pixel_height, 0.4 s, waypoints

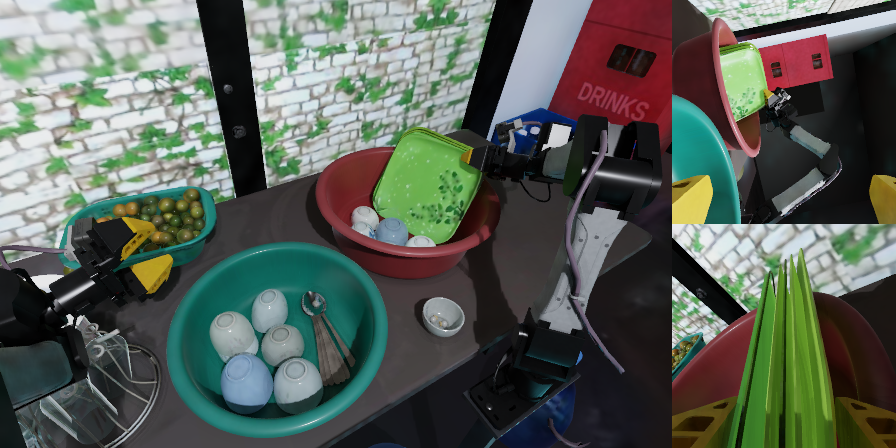R 329 474 765, -82 17 55, 53 60 60, 45. L -275 390 381, 70 -7 71, 7 -98 -17, 81. Camera 651, 0 67 74, 100 0 0

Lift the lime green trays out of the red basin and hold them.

R477134244498502497455 L155246262500500500501
